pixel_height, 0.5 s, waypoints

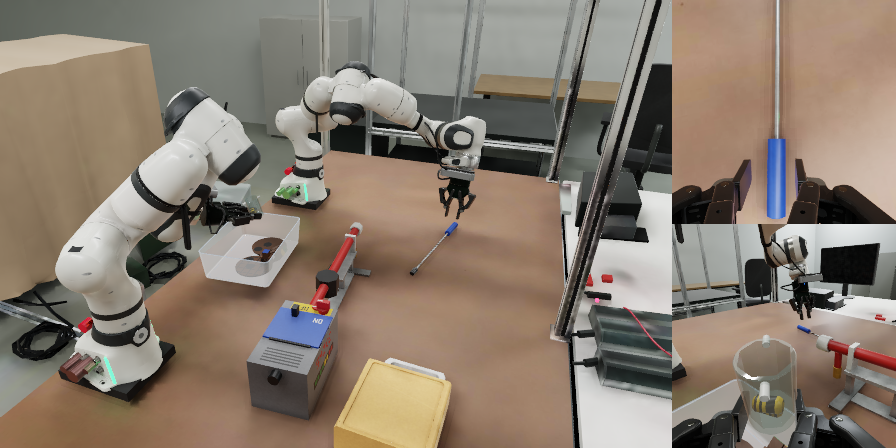R -258 689 1365, 87 22 45, 46 0 -89, 44. L 437 812 1601, -17 95 -26, -84 0 54, 42. Camera 890, 0 47 88, 100 0 0

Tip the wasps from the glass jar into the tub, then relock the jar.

R255212201500500499460 L452214077500499500499
